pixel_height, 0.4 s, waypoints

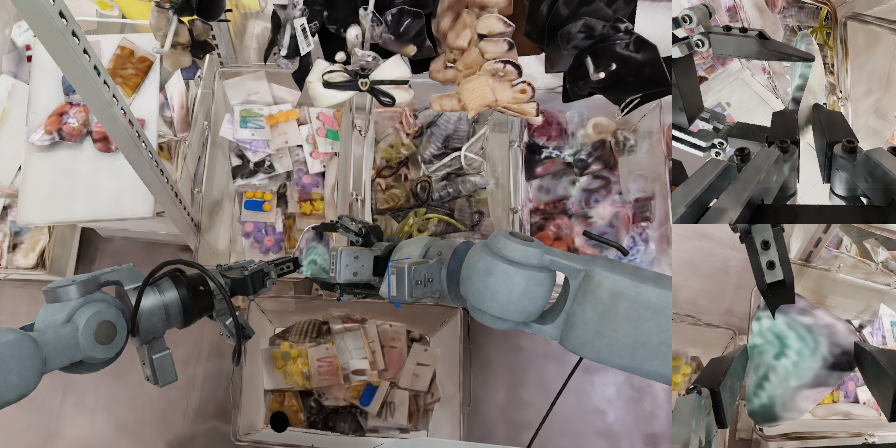R -30 818 249, -71 64 30, 2 -41 91, 68. L -47 814 239, 80 44 41, -57 77 28, 10. Camera 1082, 0 94 34, 100 0 0

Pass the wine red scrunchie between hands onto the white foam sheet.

R317254267500500500505 L300261269500500500490
